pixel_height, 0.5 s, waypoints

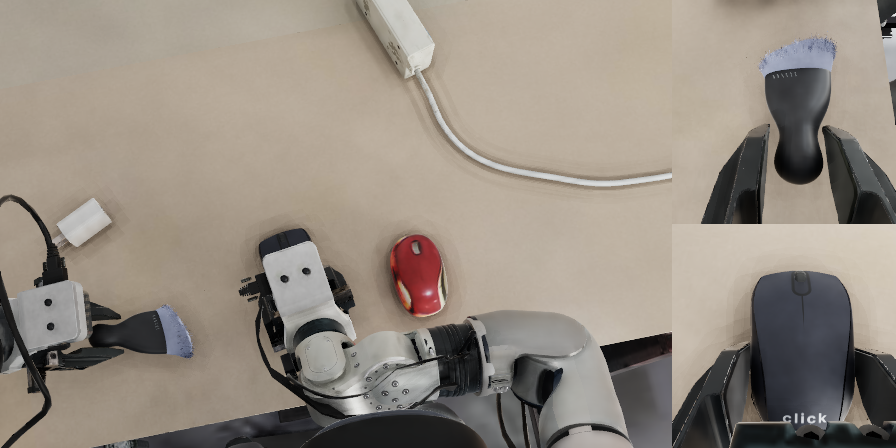R -39 915 181, -22 73 65, 94 -2 34, 53. L -210 864 120, 68 72 11, 16 1 -99, 28. Camera 934, 0 97 25, 100 0 0

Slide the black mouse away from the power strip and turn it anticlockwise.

R294283021497402500487 L111334070500500500472
